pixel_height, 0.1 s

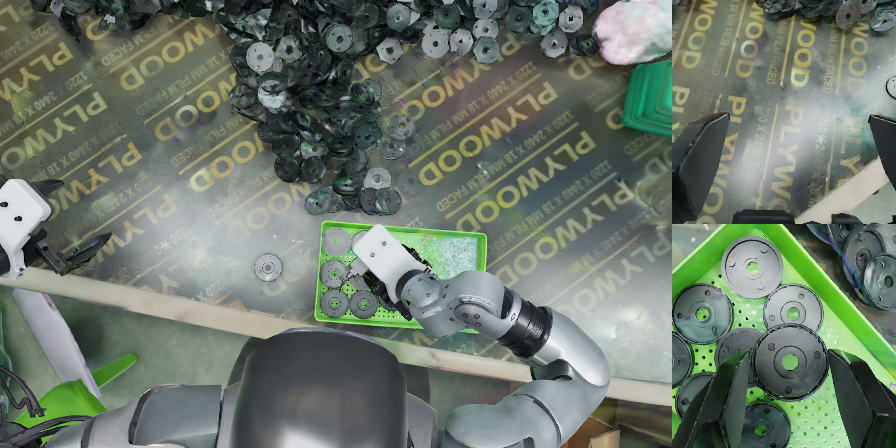R 76 820 31, -32 88 36, 74 -1 68, 42. L -294 679 83, 51 70 49, 69 0 -72, 81. Camera 878, 2 99 10, 100 -2 0

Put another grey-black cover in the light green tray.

R386260060501502501486 L080212199500500500501
